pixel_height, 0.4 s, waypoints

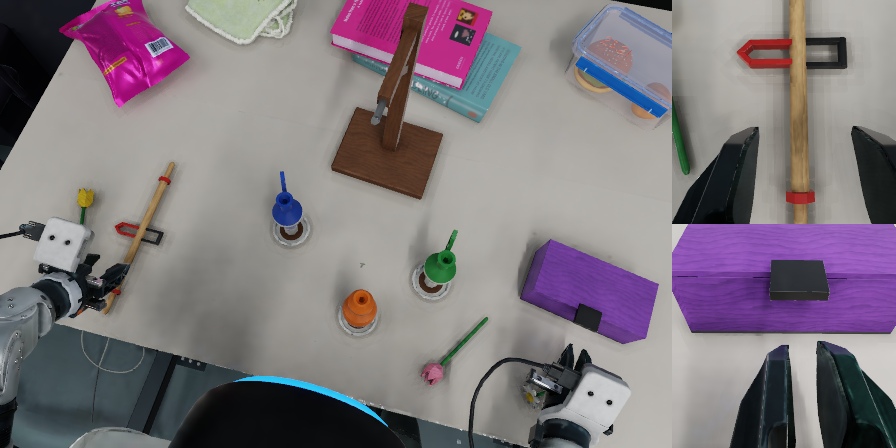R 307 641 75, 41 35 84, 90 0 -44, 9. L -310 638 194, 18 76 62, 96 0 -29, 40. Camera 693, 0 93 37, 100 0 0

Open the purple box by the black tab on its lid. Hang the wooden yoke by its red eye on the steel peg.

R575347049501500500501 L113261048500500500499
